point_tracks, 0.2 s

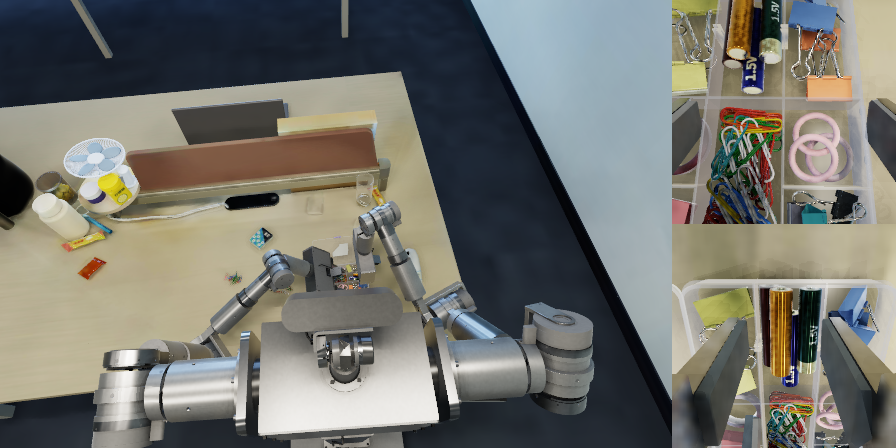R 85 155 1288, 2 51 86, 13 85 -51, 28. L 23 187 1291, 66 30 69, 13 86 -50, 65. Camera 1237, -2 -51 -86
0: (363.6, 254.8, 1.185)
1: (360.8, 264.5, 1.300)
2: (363.2, 277.9, 1.276)
10: (317.7, 273.1, 1.208)
11: (344.8, 293.1, 1.270)
12: (341.1, 269.2, 1.312)

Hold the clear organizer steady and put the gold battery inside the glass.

0: (363.4, 255.3, 1.194)
1: (360.9, 266.6, 1.306)
2: (362.7, 276.5, 1.287)
10: (317.8, 273.1, 1.208)
11: (344.6, 292.1, 1.271)
12: (341.3, 270.2, 1.310)
